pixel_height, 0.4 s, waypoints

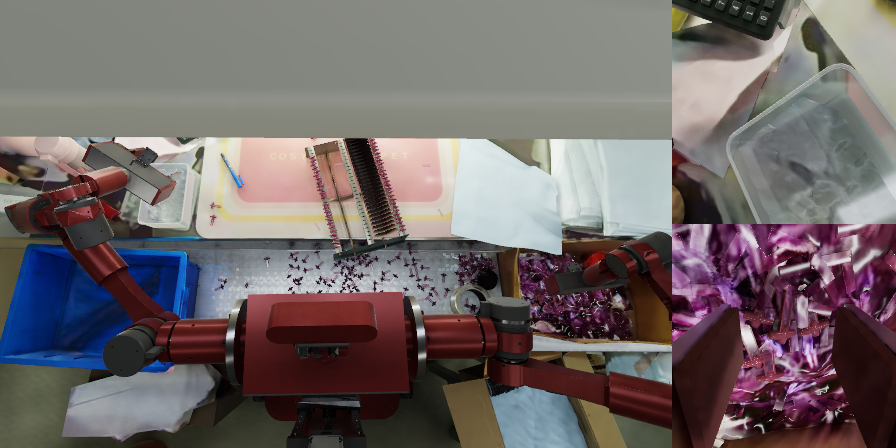R 647 948 92, 26 96 -8, 96 -25 12, 36. L -439 757 375, 1 81 58, 80 34 -49, 92. Base. Camera 1036, 0 96 28, 100 0 0

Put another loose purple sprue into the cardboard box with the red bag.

R576286113499504499499 L158165279500500500499 B500500500
